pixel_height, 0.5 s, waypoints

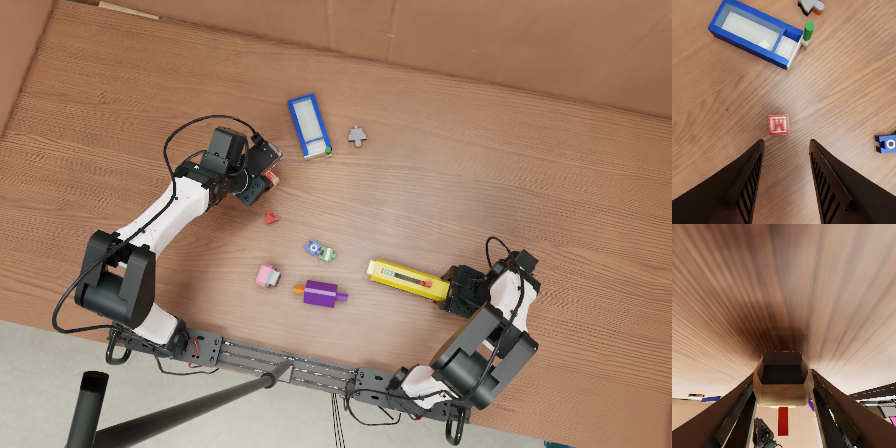R 228 1149 131, -46 88 15, -30 1 -95, 50. L -171 1088 371, 35 89 30, 68 -2 -73, 44. Camera 1172, 0 97 24, 100 0 0

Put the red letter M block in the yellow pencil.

R440290023499500500493 L257183057497492506501
